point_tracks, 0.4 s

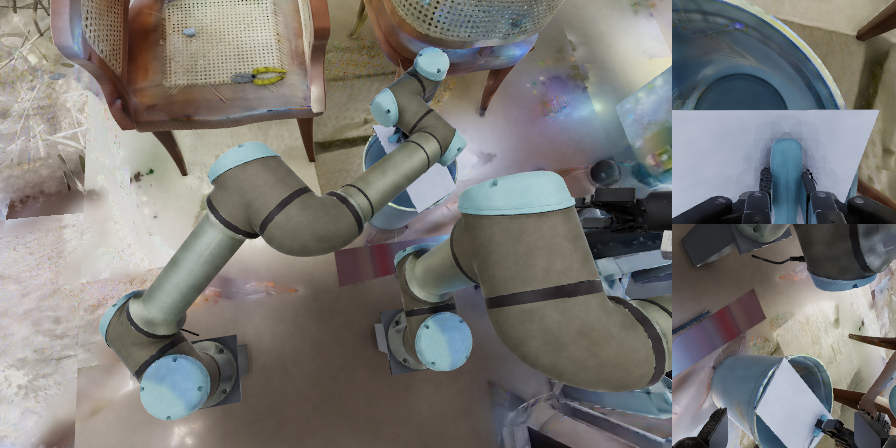R 500 -22 746, -65 0 76, -68 -43 -59, 87. L 193 -270 1091, -7 27 96, -40 -89 22, 21. Camera 1332, 7 -27 -96
0: (653.0, 211.7, 0.655)
1: (583.8, 224.5, 0.777)
2: (568.9, 201.2, 0.714)
10: (410.0, 112.9, 0.975)
11: (396.5, 129.6, 1.095)
12: (402.5, 141.0, 1.086)

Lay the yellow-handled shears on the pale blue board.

0: (652.9, 211.6, 0.655)
1: (583.7, 224.5, 0.778)
2: (568.8, 201.0, 0.715)
10: (409.5, 113.6, 0.979)
11: (394.2, 127.0, 1.101)
12: (403.8, 145.2, 1.086)
